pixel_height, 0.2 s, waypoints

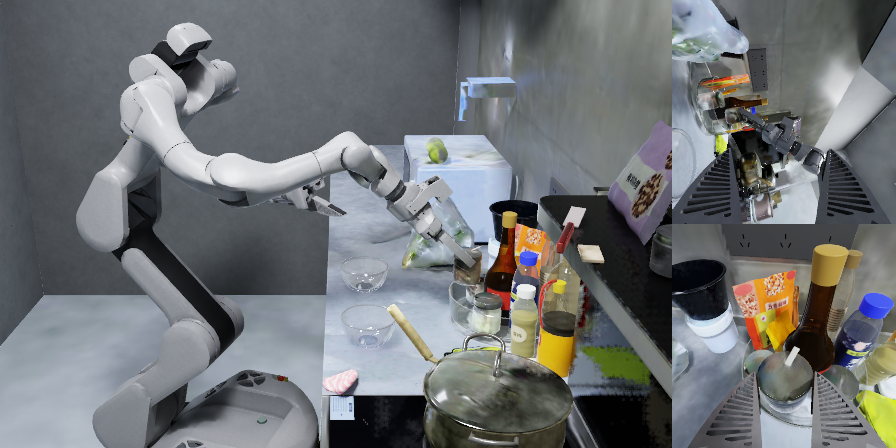R 311 689 1670, 70 70 13, 18 0 -98, 70. L 2 617 1949, 68 -21 -70, -26 -97 3, 119. Camera 864, 0 34 94, 100 0 0

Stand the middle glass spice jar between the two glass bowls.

R454255175500500500459 L337192247500500500499
